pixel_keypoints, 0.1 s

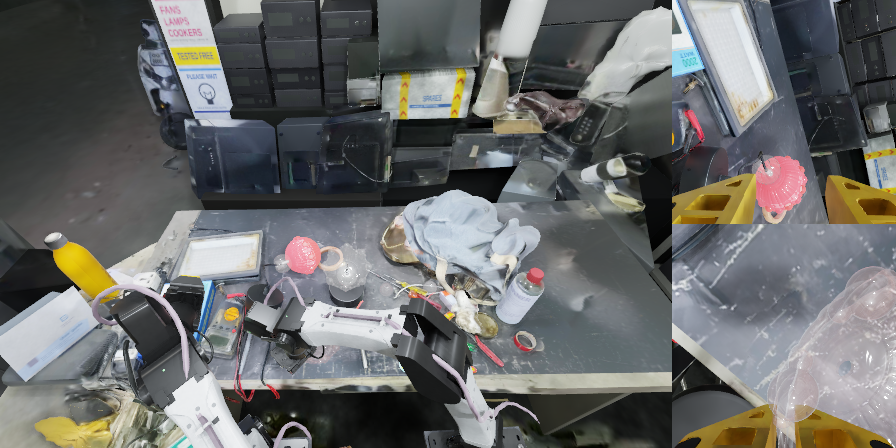R -91 314 761, -6 54 84, 70 -58 42, 7. L -302 137 645, -23 -34 91, 26 -93 -28, 31. Camera 842, -3 -70 -71

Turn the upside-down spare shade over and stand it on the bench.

R467684536471703535477694529 L339655499354586500352614497
